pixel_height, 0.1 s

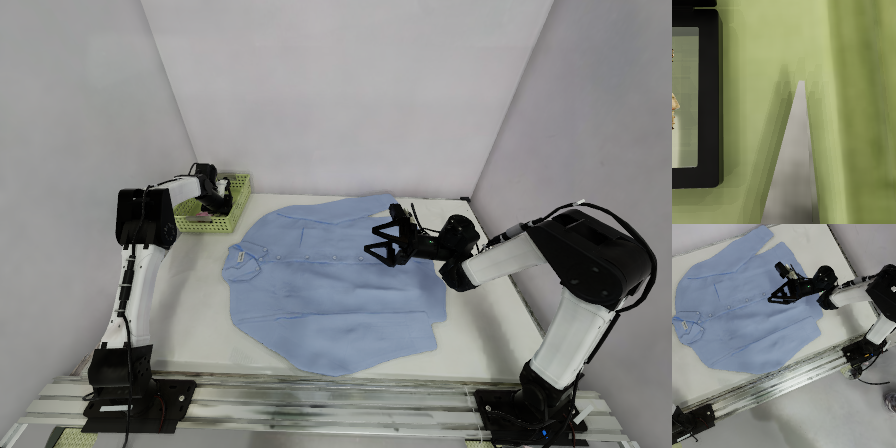R 96 443 451, -99 -9 6, 7 -95 -32, 93. L -407 644 807, 7 84 54, 100 -3 -8, 33. Camera 652, 1 66 75, 100 -2 0

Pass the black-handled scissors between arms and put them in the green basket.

R373241208500500500501 L226210008502500503513
